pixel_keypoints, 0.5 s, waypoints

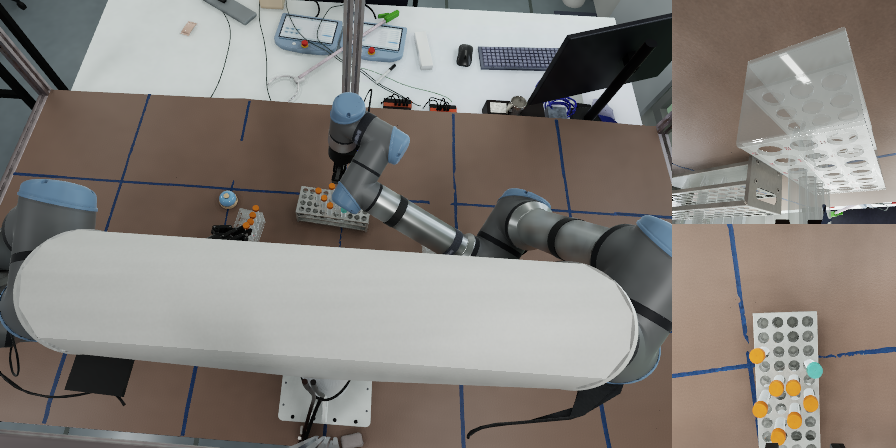R 9 -141 1281, -7 40 91, -20 89 -41, 36. L -283 21 1386, 51 -37 77, -79 -55 26, 15. Camera 1394, 0 -42 -91

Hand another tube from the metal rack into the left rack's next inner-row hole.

R518408504508422502500440506 L384536509409509507413515509
